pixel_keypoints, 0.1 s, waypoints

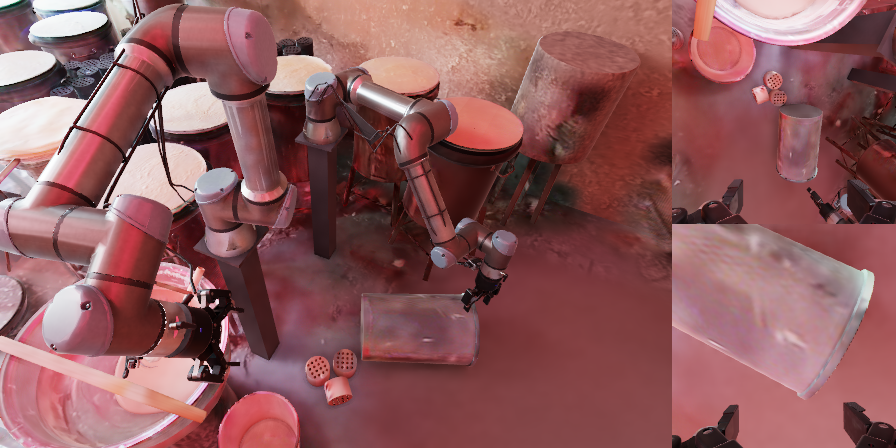R 504 299 1353, -8 81 58, 90 -19 39, 88. L -179 206 684, 36 32 88, -1 -94 35, 88. Camera 1602, 0 -68 -73

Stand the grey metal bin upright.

R648605549628648536650638537 L357660501405623501400715500
